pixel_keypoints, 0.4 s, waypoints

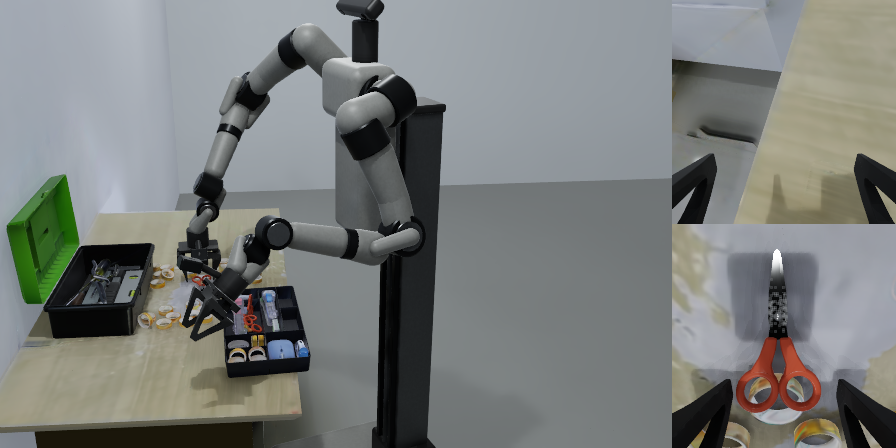R -361 139 1997, -1 94 34, -98 6 -19, 66. L -277 200 1450, -64 75 -13, -36 -15 92, 89. Base. Camera 836, 0 -94 -34

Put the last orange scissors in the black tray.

R363517500371579498360581503 L398584500353644500363667500 B500500500
